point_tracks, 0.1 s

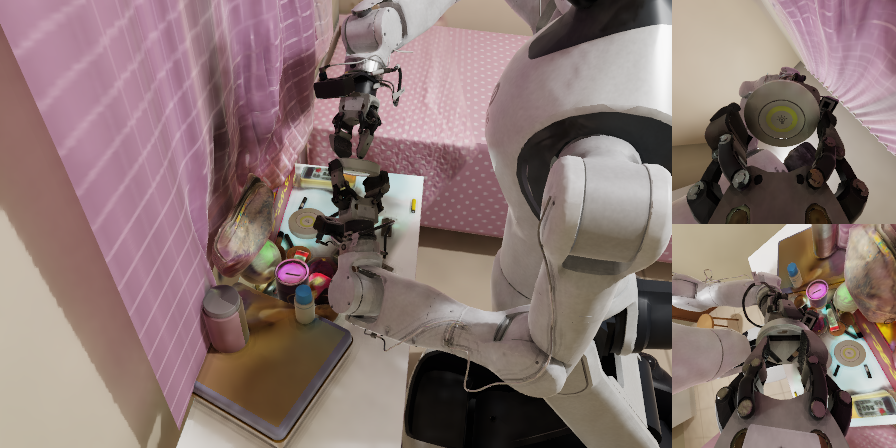R 28 -132 1042, -17 98 -10, -81 -8 58, 40. L 40 -109 1060, -3 -96 27, -79 -15 -60, 94. Camera 936, -1 -71 -71
0: (361.2, 93.8, 1.053)
1: (363.9, 154.4, 1.024)
2: (338.1, 154.2, 1.059)
10: (359.1, 227.4, 1.027)
11: (333.2, 161.3, 1.025)
12: (378.3, 173.7, 1.094)

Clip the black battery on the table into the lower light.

0: (361.1, 93.8, 1.053)
1: (361.5, 154.4, 1.028)
2: (340.4, 154.2, 1.056)
10: (359.1, 227.4, 1.027)
11: (340.4, 163.3, 1.036)
12: (371.8, 171.9, 1.084)
